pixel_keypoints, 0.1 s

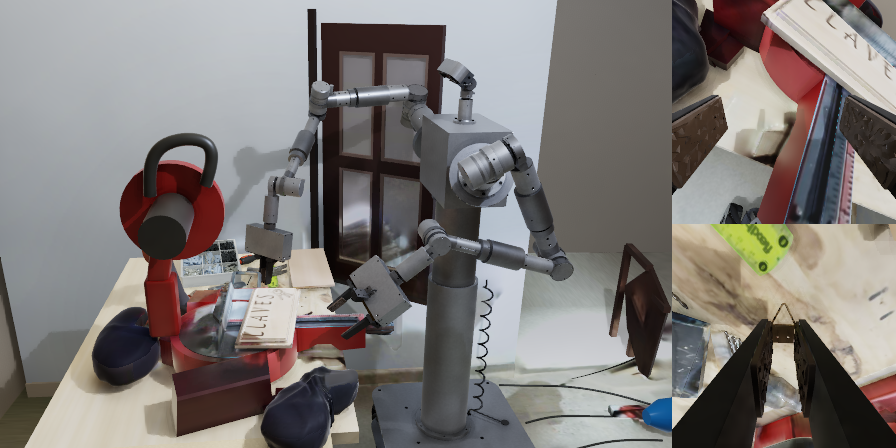R -217 170 1870, -10 97 22, 82 21 -53, 13. L 11 230 1452, -77 62 15, -40 -65 64, 78. Camera 847, 0 -94 -34

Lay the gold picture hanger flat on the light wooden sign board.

R435522506429577503436579507 L545600499
